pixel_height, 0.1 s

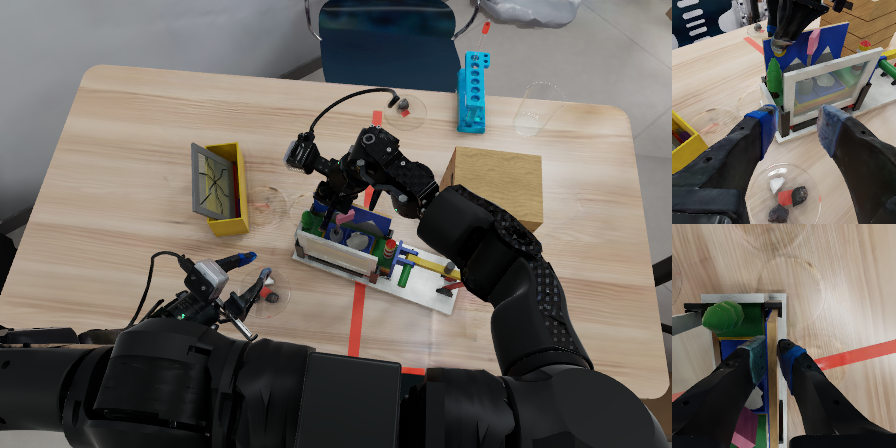R -22 740 357, -35 93 13, 36 1 93, 6. L -120 699 225, 68 24 69, 71 2 -71, 27. Camera 863, 0 92 39, 100 0 0

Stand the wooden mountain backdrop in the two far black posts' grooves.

R325200119500499499494 L259265164500500500501
